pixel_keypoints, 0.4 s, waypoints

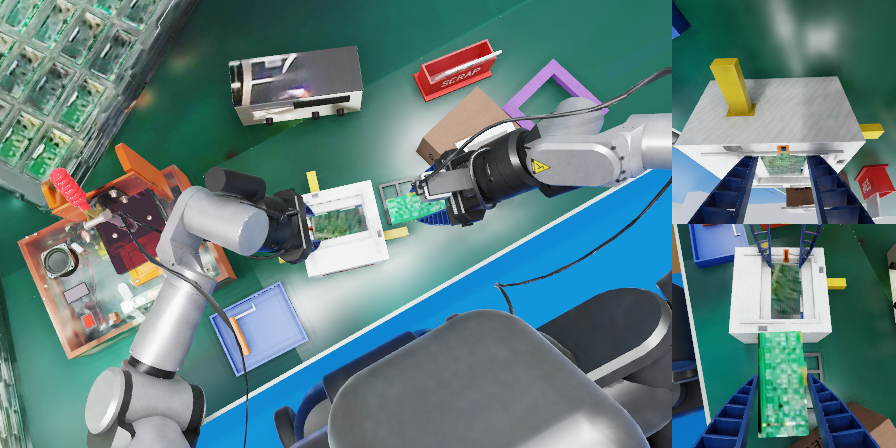R 149 -35 947, -55 25 79, -23 -96 15, 48. L -40 7 995, 43 5 90, -23 -96 16, 46. Camera 1071, 0 -16 -99

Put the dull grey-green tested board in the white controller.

R637437500587480504583460497 L444501499473474500483538498
